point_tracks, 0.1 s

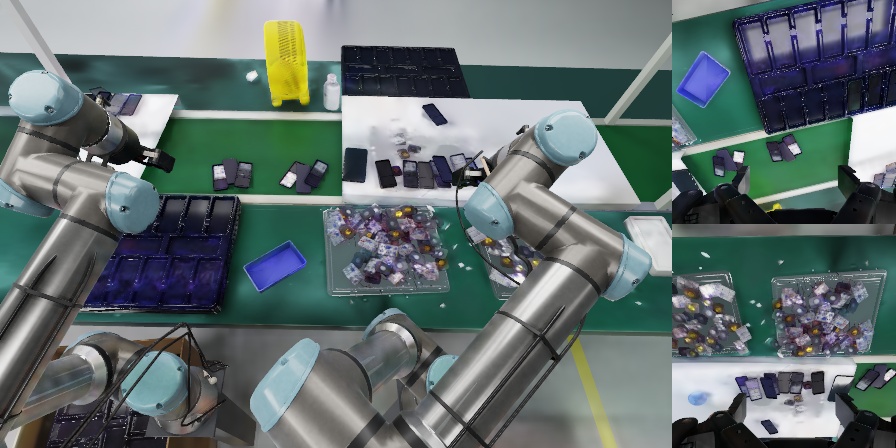R 311 -84 805, 0 11 99, -100 -3 0, 88. L -406 -131 808, -3 13 99, -97 -23 0, 88. Camera 1039, 3 -57 -82
0: (504.7, 171.6, 0.686)
1: (504.6, 186.0, 0.805)
2: (454.8, 184.6, 0.805)
10: (118.9, 144.9, 0.689)
11: (125.1, 158.0, 0.808)
12: (173.4, 169.2, 0.808)

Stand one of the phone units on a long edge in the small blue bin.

10: (139.9, 128.5, 0.715)
11: (145.1, 140.0, 0.836)
12: (185.9, 162.9, 0.831)
